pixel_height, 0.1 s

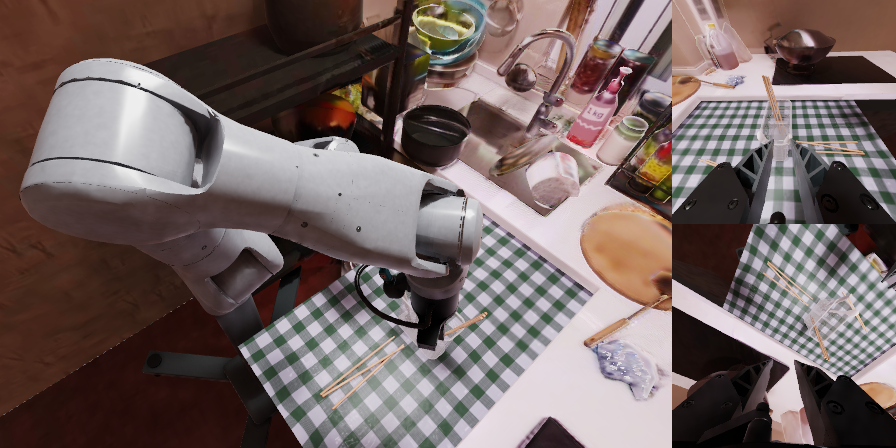R 163 576 234, 22 97 -7, 31 0 95, 25. L 132 710 460, 54 60 -58, -75 4 -66, 19. Camera 966, 0 79 61, 100 0 0

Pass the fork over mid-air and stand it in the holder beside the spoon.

done
